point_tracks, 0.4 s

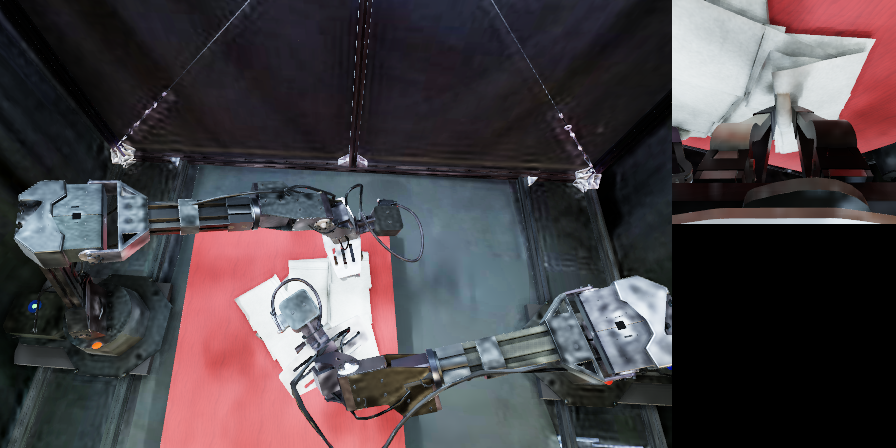R -42 204 694, -29 1 96, -81 53 -25, 12. L 32 61 797, 28 37 88, -19 -88 43, 11. Camera 848, 1 -45 -89
0: (331.2, 361.7, 0.579)
1: (319.4, 334.5, 0.698)
2: (304.7, 345.4, 0.690)
10: (335.0, 233.3, 0.691)
11: (350.1, 247.3, 0.804)
12: (353.2, 261.5, 0.790)

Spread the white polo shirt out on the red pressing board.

0: (331.8, 360.3, 0.578)
1: (316.7, 335.2, 0.695)
2: (307.4, 342.0, 0.690)
10: (334.9, 233.3, 0.691)
11: (350.6, 249.8, 0.801)
12: (352.6, 258.9, 0.793)
